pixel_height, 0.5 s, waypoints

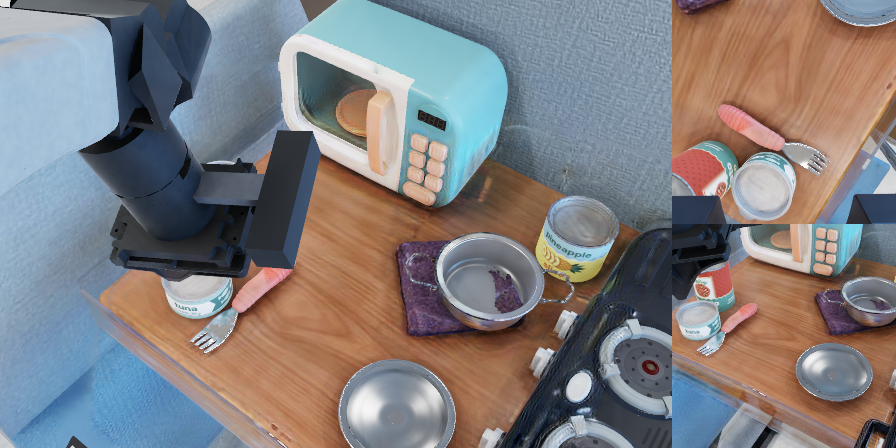R -135 463 352, 21 97 16, -18 20 -96, 24. Camera 569, 0 76 64, 100 0 0

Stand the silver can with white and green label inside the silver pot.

R162250103499513501501
